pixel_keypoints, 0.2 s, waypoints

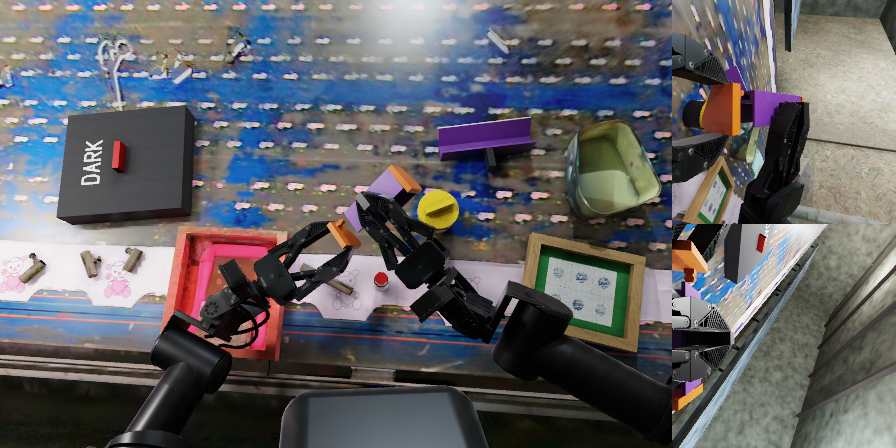R 52 -37 807, -65 -74 17, 65 -66 -37, 14. L 8 27 879, 84 -53 10, 53 76 -39, 54. Camera 1015, -8 -29 -95

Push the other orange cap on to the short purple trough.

R580545498526471494535458500 L449576500509533509500512491
